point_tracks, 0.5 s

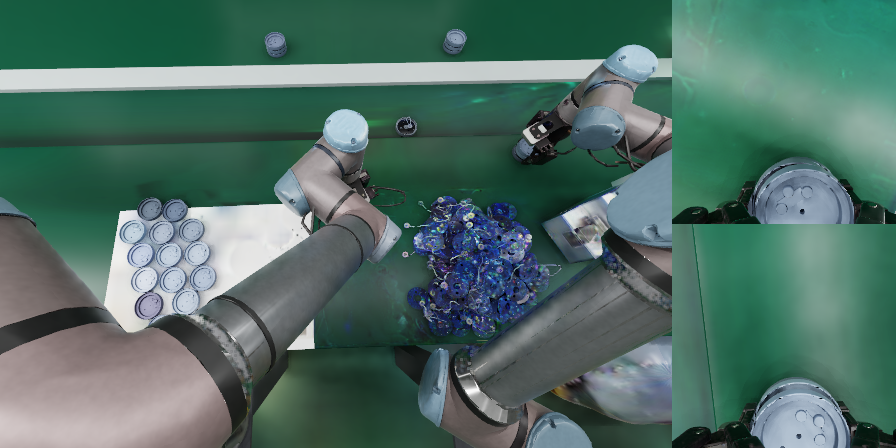R 553 -211 814, -2 29 96, -9 95 -29, 65. L 15 -70 763, -1 28 96, -91 40 -13, 67. Camera 723, 1 -29 -96
0: (556.0, 126.6, 0.699)
1: (522.7, 139.8, 0.826)
2: (525.8, 165.1, 0.801)
10: (342.8, 179.6, 0.648)
11: (327.0, 204.9, 0.757)
12: (355.4, 192.5, 0.769)

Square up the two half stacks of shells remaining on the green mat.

0: (557.2, 125.4, 0.696)
1: (523.8, 140.5, 0.821)
2: (526.5, 162.2, 0.800)
10: (343.0, 178.7, 0.646)
11: (329.5, 203.2, 0.756)
12: (353.1, 193.0, 0.766)
